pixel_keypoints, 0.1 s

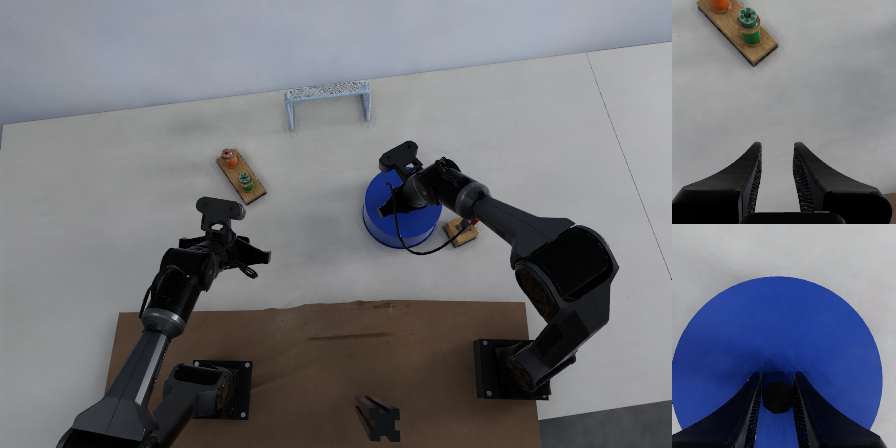R 146 -56 968, -14 7 99, 86 -48 16, 21. L -193 38 887, 9 -12 99, 98 16 -7, 24. Camera 991, -1 -33 -95

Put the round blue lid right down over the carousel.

R587448500562466501574455499 L380546500413532500390527500
